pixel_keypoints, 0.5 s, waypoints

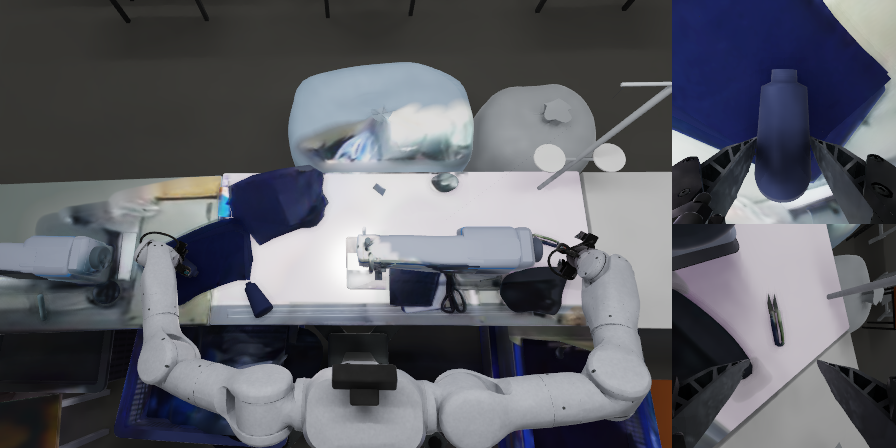R 713 77 1205, 22 -18 96, 42 -87 -26, 77. L -542 131 1337, -15 15 98, -48 85 -20, 59. Camera 1352, -5 -26 -97

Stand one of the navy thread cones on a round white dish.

R766543388717542392741495398 L335544442346562451355533445
